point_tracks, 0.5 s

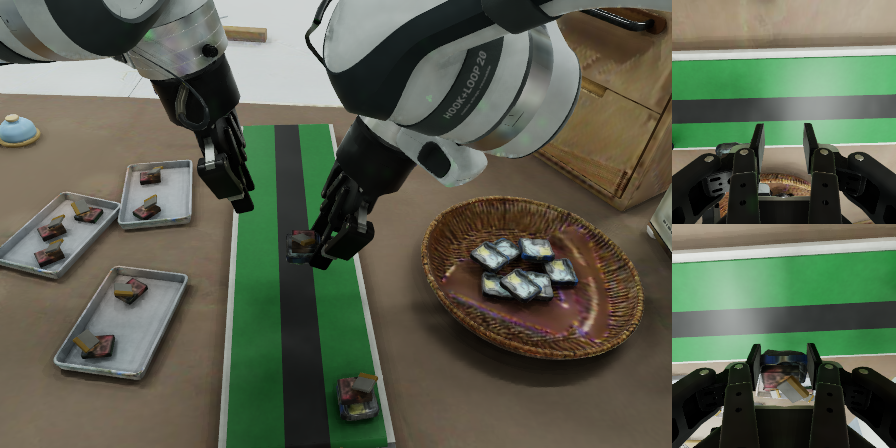R -18 25 591, -44 70 57, 5 65 -76, 42. L -108 -36 601, 21 71 67, -9 -67 74, 35. Camera 516, 3 -75 -66
0: (370.5, 166.2, 0.523)
1: (319.4, 228.4, 0.615)
2: (321.0, 265.4, 0.568)
10: (203.8, 103.1, 0.521)
11: (244.4, 178.8, 0.621)
12: (242.1, 208.2, 0.581)

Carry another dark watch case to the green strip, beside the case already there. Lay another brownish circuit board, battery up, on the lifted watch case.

0: (404.8, 199.0, 0.489)
1: (345.1, 272.2, 0.565)
2: (346.8, 286.7, 0.549)
10: (160.6, 87.5, 0.562)
11: (204.0, 161.8, 0.662)
12: (200.7, 187.4, 0.621)
